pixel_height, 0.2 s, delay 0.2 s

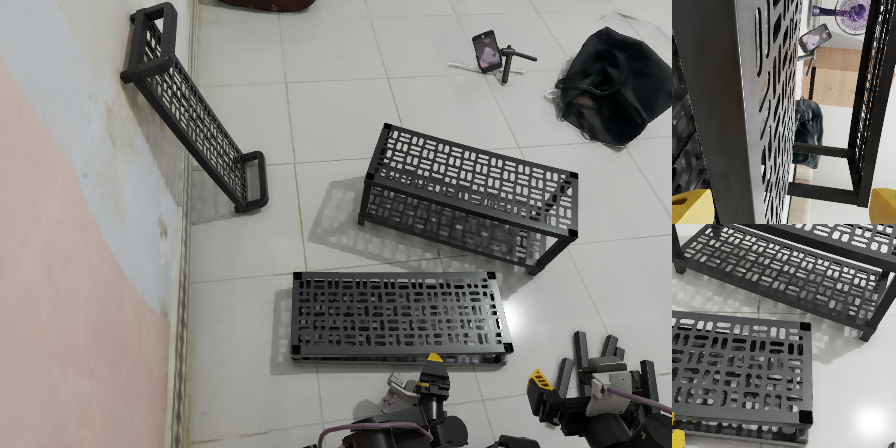R 418 695 150, 0 46 89, 99 -13 7, 94. L 274 1006 239, 17 13 98, -5 -99 14, 58. Camera 1100, 4 85 52, 100 -5 0

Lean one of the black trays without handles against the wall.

L425365081500497506498
